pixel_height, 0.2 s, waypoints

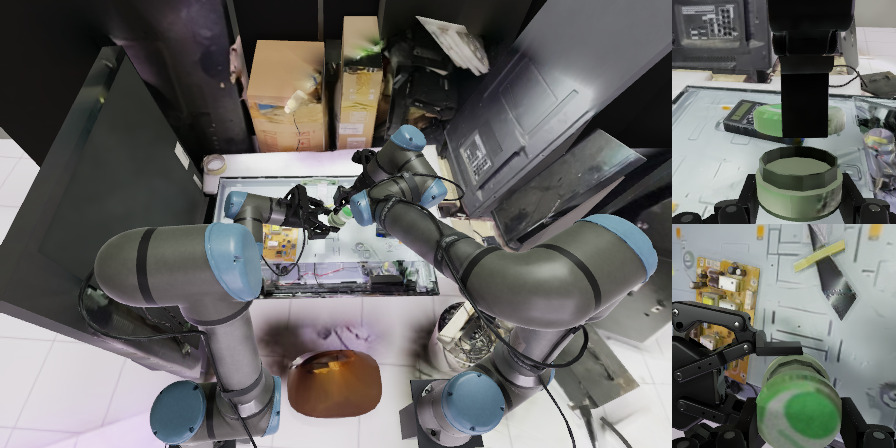R 47 897 602, -46 88 -8, 87 47 14, 54. L 19 944 599, 87 47 14, 16 0 -99, 54. Camera 1106, 2 85 53, 100 -2 0

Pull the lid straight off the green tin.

R346212209500500500460 L335222162500500500460
